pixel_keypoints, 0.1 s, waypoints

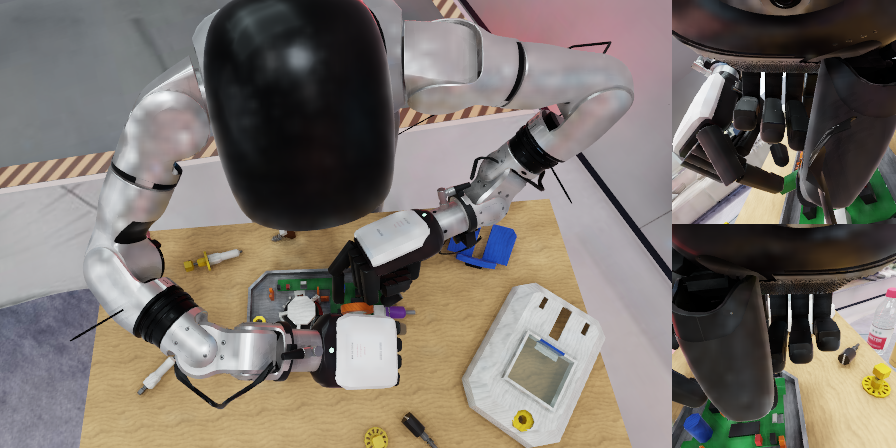R 40 168 625, -3 13 99, 100 -3 3, 27, tips 4 95 210, -10 167 199, -14 78 131, -32 80 122, -51 87 115. L 45 118 633, -20 64 74, 98 8 19, 59, tips -53 -78 190, -71 -190 183, -50 -79 119, -66 -79 108, -83 -84 96. Camera 895, 0 -40 -92

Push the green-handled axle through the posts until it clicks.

R535684495509665496544664496t500501500i500499500m500500500r500500500 L553541484557611489502608485t500499500i500501500r500500500l500500500
